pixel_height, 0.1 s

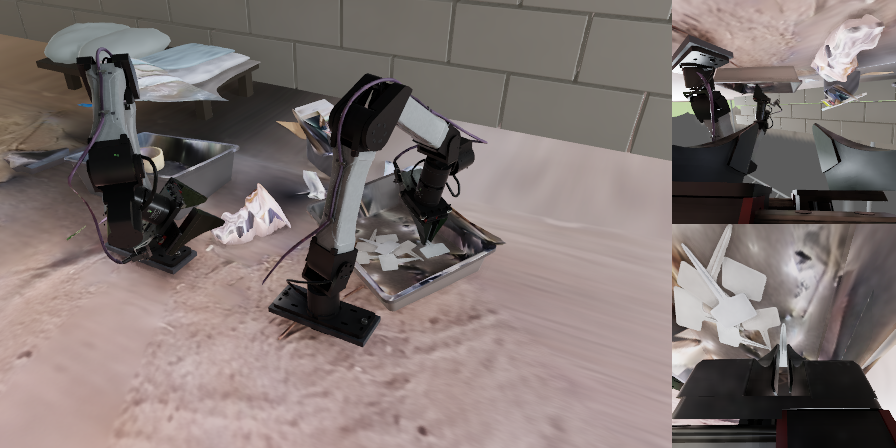R 200 726 1032, -14 97 19, 89 4 46, 11. L -261 593 934, 60 68 42, -52 -6 85, 87. Camera 790, 0 56 83, 100 1 0

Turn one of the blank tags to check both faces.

R431242054497500496489
